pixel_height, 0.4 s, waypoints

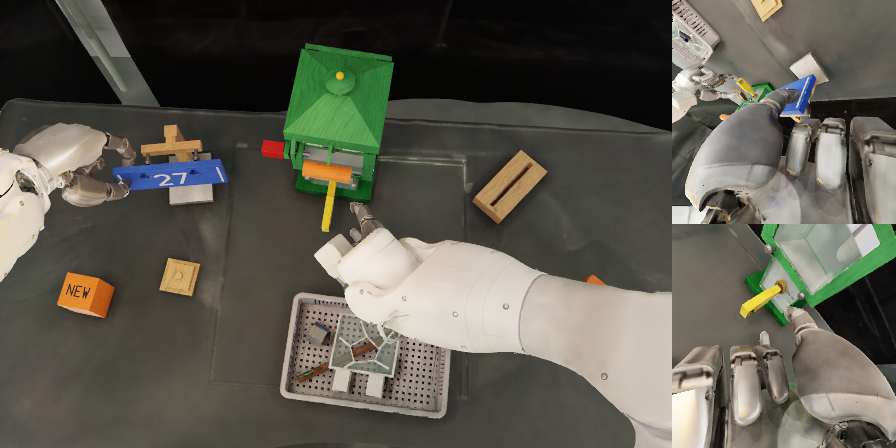R 26 884 284, -42 42 81, -1 -89 46, 44, tips -52 -67 200, -49 -121 200, -25 -77 96, -5 -80 91, 13 -87 82. L -296 813 331, 35 94 4, -11 0 99, 8, tips -40 86 191, -40 102 191, -25 77 98, -4 79 93, 14 85 83. Camera 950, 0 95 30, 100 0 0

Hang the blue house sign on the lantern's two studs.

R353222066500500500502t500499500r500500500 L181179223489521488492t500499500i500500500m500500500r500500500
